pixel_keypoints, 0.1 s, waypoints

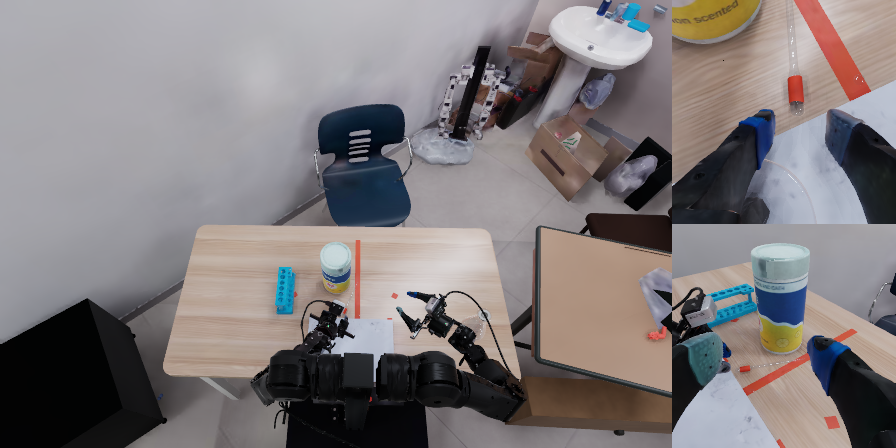R 211 237 1198, -79 -47 40, 62 -67 42, 56. L 15 322 1376, 37 -20 91, 88 38 -27, 32. Camera 1369, -2 -54 -84

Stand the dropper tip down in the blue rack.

R603649500561632498576601501 L495658503515639504499629504
